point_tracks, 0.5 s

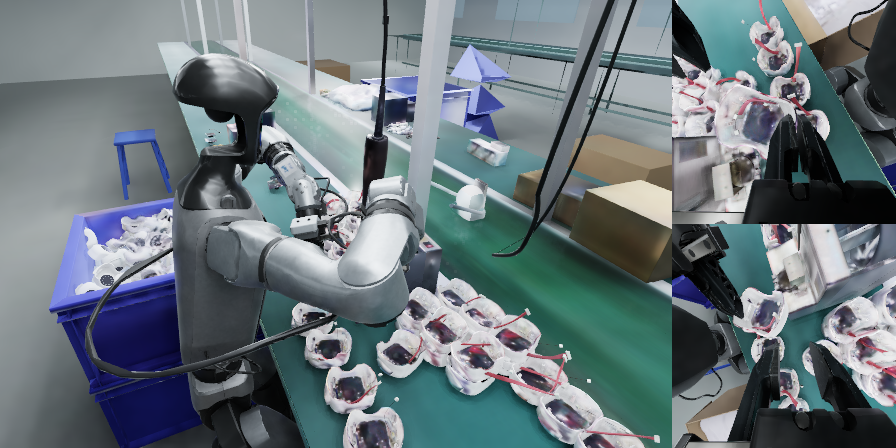R 62 90 679, -15 53 83, 99 13 10, 31. L -34 102 742, 17 96 -22, -98 19 7, 4. Camera 583, 0 -87 -50
0: (390.4, 242.0, 0.579)
1: (357.3, 274.0, 0.677)
2: (386.2, 277.5, 0.682)
10: (308.5, 217.2, 0.769)
11: (311.8, 278.5, 0.743)
12: (324.3, 276.2, 0.742)

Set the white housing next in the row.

0: (390.1, 242.5, 0.579)
1: (356.6, 274.4, 0.677)
2: (385.9, 278.1, 0.682)
10: (309.9, 220.5, 0.761)
11: (313.9, 282.4, 0.733)
12: (324.3, 280.6, 0.731)
